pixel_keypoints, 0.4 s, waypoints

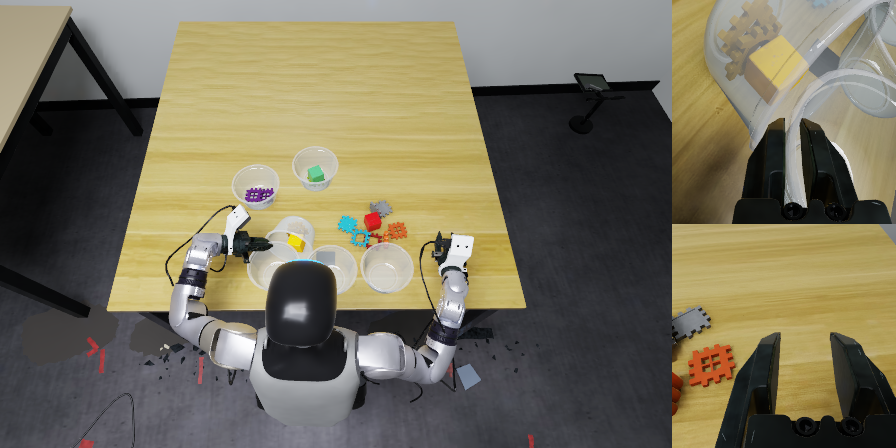R 291 30 1000, 9 -72 69, 99 10 -3, 29. L -185 56 1037, 82 4 57, 46 53 -71, 9. Camera 1028, 1 -46 -89

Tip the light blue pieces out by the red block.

R614572500599516500620519500 L390532500434535503431529498
